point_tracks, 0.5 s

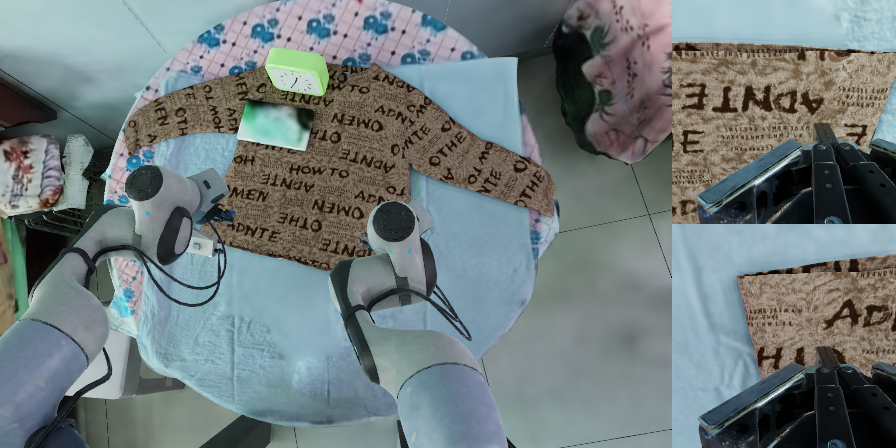R 122 56 1015, 8 18 98, -98 -17 12, 0. L -288 -14 1064, 13 17 98, -97 -17 16, 1. Camera 1087, -11 -19 -98
0: (388.8, 240.4, 0.897)
1: (391.1, 248.1, 1.013)
2: (382.8, 246.6, 1.016)
10: (200.7, 208.5, 0.947)
11: (217.8, 217.6, 1.066)
12: (225.4, 219.0, 1.062)

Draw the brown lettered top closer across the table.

0: (386.4, 235.7, 0.953)
1: (389.9, 244.4, 1.068)
2: (381.9, 242.9, 1.071)
10: (215.7, 203.6, 1.012)
11: (229.4, 213.7, 1.130)
12: (236.5, 215.1, 1.127)
